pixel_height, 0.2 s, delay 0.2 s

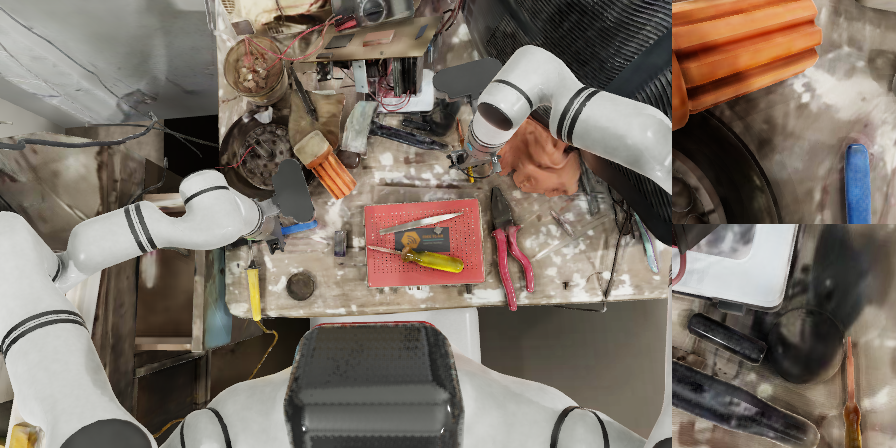R 141 843 210, 0 100 0, 98 0 18, 10. L -216 844 90, 0 100 0, 24 0 -97, 15. Camera 855, -13 98 12, 99 13 0

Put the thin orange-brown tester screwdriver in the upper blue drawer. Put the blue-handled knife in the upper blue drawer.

R468166012500500500490 L280232011500500500485
